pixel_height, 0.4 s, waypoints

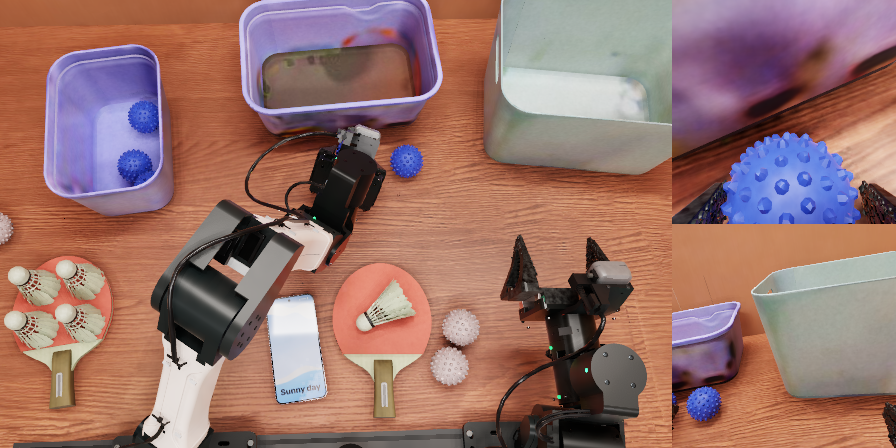R 285 710 231, -3 3 100, 99 16 2, 93. L 28 869 444, 17 53 83, 94 16 -29, 59. Camera 893, 0 94 35, 100 0 0

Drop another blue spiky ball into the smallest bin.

R557249183500500500500 L353155027500500498483
